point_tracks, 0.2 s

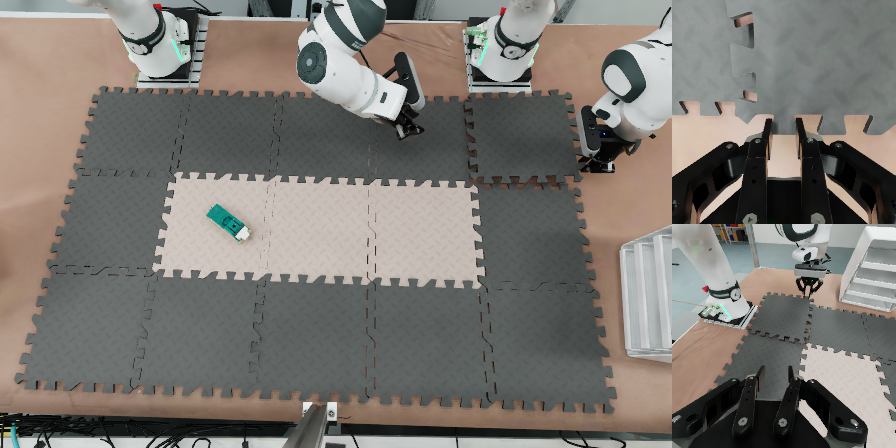R 190 -240 955, 66 11 74, 20 93 -31, 42. L 669 -159 1079, 1 36 93, 4 -93 36, 25. Camera 1041, -1 -32 -95
0: (387.2, 106.4, 0.866)
1: (412.5, 111.9, 0.964)
2: (419.4, 134.1, 0.945)
10: (613.6, 140.1, 0.967)
11: (583.9, 157.4, 1.087)
12: (586.9, 172.2, 1.071)

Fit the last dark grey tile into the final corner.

0: (387.2, 106.3, 0.866)
1: (412.5, 111.8, 0.964)
2: (419.4, 134.0, 0.945)
10: (613.1, 144.2, 0.978)
11: (584.4, 165.1, 1.094)
12: (585.9, 171.7, 1.086)
